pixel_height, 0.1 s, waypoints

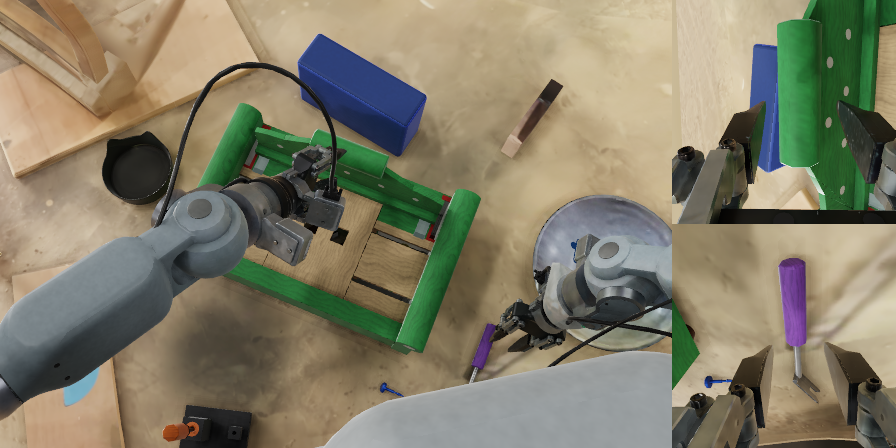R 275 1148 118, -33 92 -22, 89 23 -41, 35. L 1 952 355, 50 68 53, -28 71 -64, 47. Camera 1221, 0 96 27, 100 0 0

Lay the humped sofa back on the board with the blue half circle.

R503343074500500500499 L345157238499499499502
